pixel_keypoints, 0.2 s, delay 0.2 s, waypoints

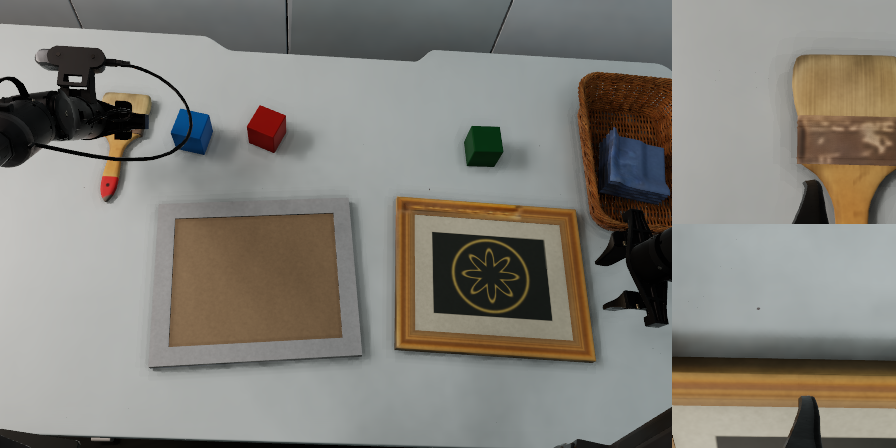R 405 87 856, -25 41 88, -2 90 -43, 63. L -355 -162 894, -4 -15 99, 100 5 5, 62. Camera 852, 6 -42 -91

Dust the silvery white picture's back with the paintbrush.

R842550493776552496787637494 L240346504300355504243349504
